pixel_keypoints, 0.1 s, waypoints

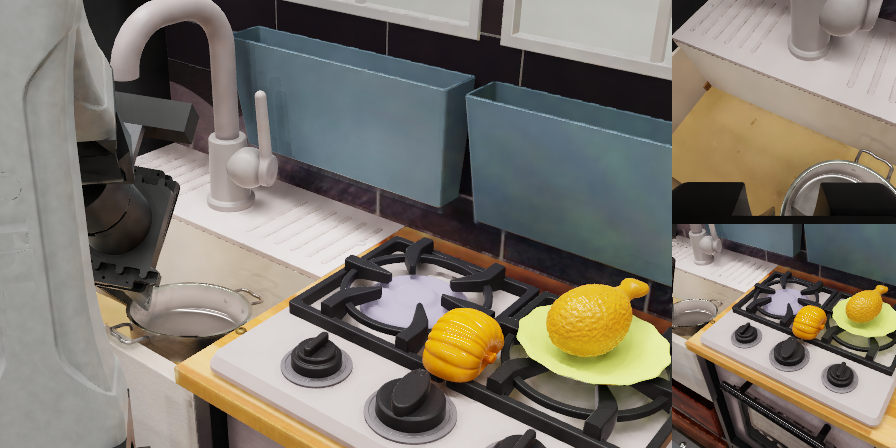R -176 67 795, 9 31 95, 97 17 -15, 13. Camera 398, 0 -89 -46

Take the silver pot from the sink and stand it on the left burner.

R255560500282611500322623499
